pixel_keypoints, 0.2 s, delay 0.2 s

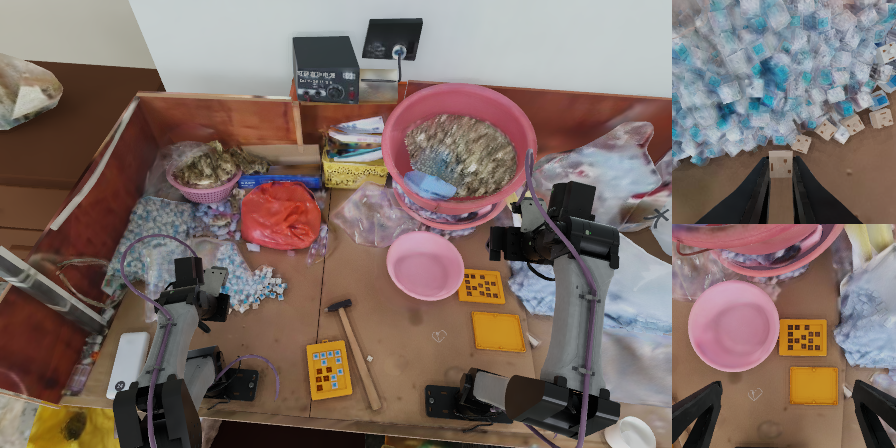R 375 49 794, -1 10 99, 100 7 1, 90. L -307 215 962, 1 25 97, 99 10 -4, 14. Camera 981, 2 -55 -83

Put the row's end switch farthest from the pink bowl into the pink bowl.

L371615473392622476382621475
